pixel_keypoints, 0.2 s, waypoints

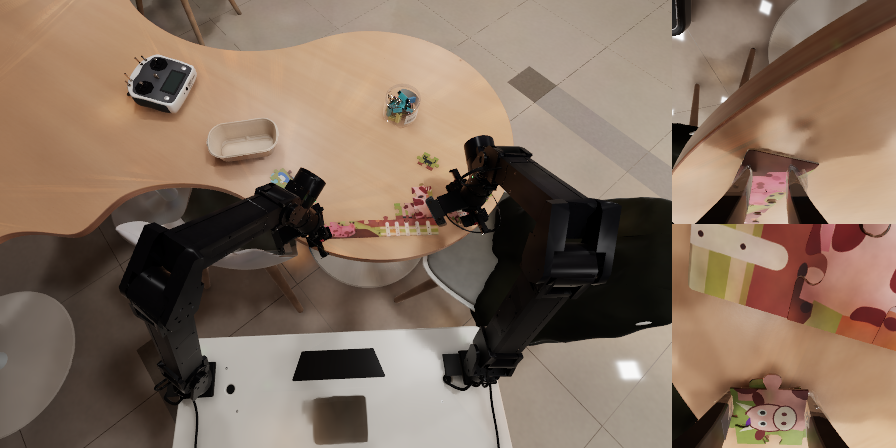R 314 -29 866, 1 39 92, -28 -89 37, 45. L -31 16 850, 33 25 91, -36 -85 37, 23. Camera 805, -1 -39 -92

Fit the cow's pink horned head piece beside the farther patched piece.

R639449494627497497618467494 L468491500485501498490519502
